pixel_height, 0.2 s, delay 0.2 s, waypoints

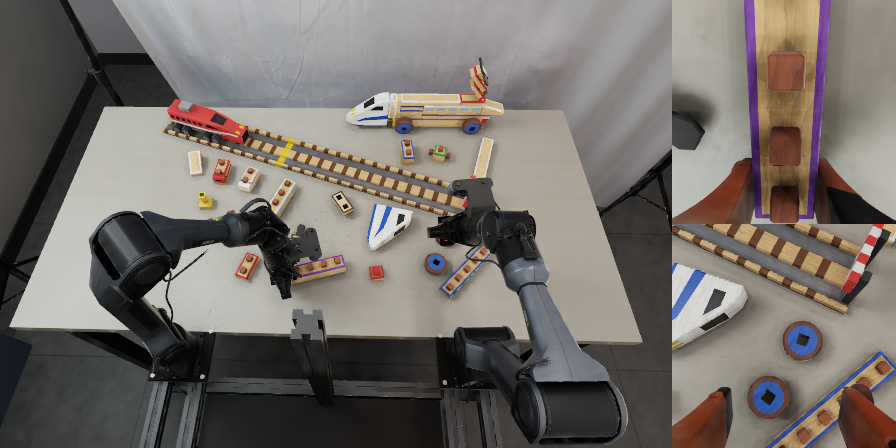R 240 731 413, -4 87 50, 100 0 8, 63. L -132 873 374, 2 100 0, 23 0 -97, 31. Camera 903, -1 86 50, 100 2 0

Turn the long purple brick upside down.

R460228173499500501500 L284275028499500502486
